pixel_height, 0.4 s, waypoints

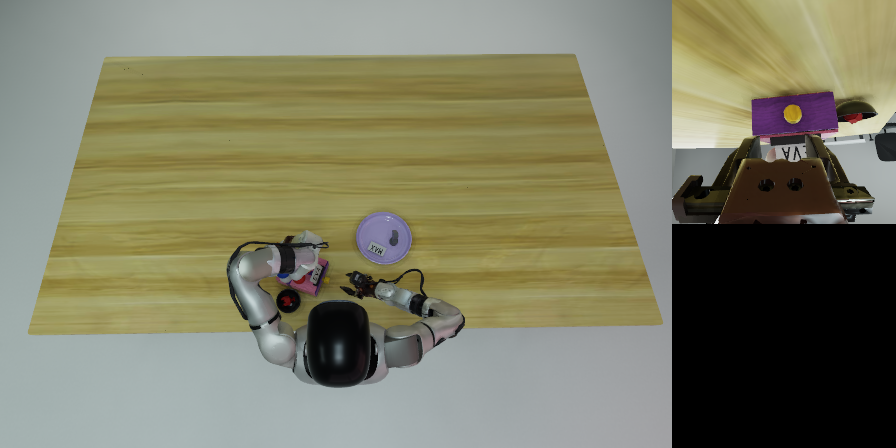R 12 1155 238, -77 54 33, -43 -7 -90, 38. L -162 972 293, -47 86 19, 36 -1 93, 13. Camera 1230, -2 93 36, 100 2 0

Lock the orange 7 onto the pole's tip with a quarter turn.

R346282075500500500501 L284250255500500500487
